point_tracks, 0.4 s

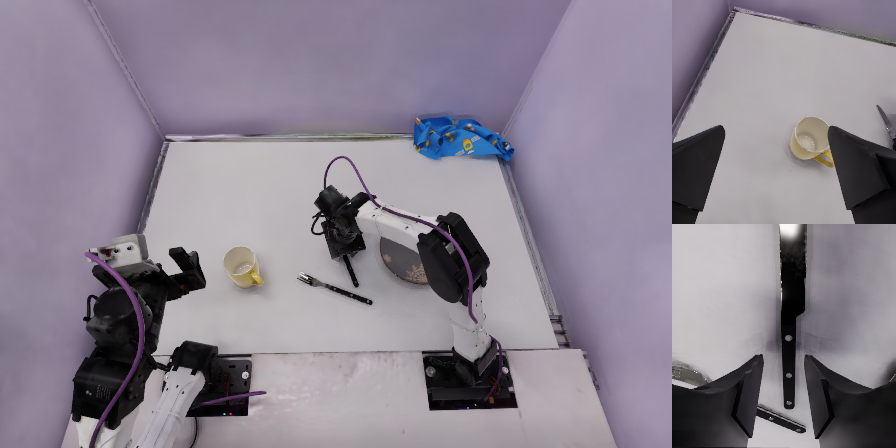R 23 83 1014, -10 30 95, 95 -25 18, 39. L -322 70 709, -15 -72 68, 98 -22 -2, 91. Camera 936, 1 -52 -85
0: (350.4, 243.6, 0.900)
1: (334.1, 257.2, 1.009)
2: (354.5, 251.5, 1.019)
10: (156.8, 316.1, 0.628)
11: (196.4, 254.4, 0.708)
12: (140.3, 266.8, 0.710)

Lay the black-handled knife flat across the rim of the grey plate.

0: (353.6, 247.1, 0.917)
1: (338.4, 260.8, 1.026)
2: (358.5, 254.8, 1.035)
10: (156.8, 316.1, 0.627)
11: (196.4, 254.3, 0.708)
12: (140.2, 266.8, 0.710)
